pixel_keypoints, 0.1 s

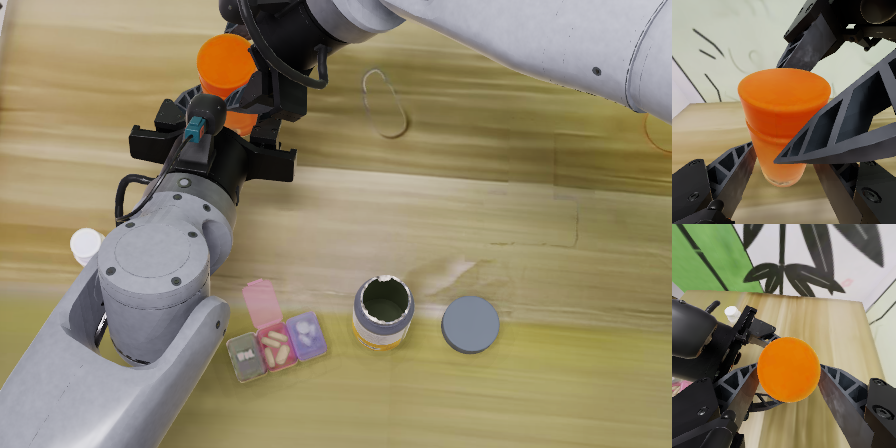R -95 -129 806, -64 26 72, -5 -95 30, 52. L -92 -116 854, 14 -69 71, 99 15 -5, 53. Camera 850, 0 -30 -95

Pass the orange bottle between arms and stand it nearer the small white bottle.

R477192500393346497391214502 L370439500418316501385309499
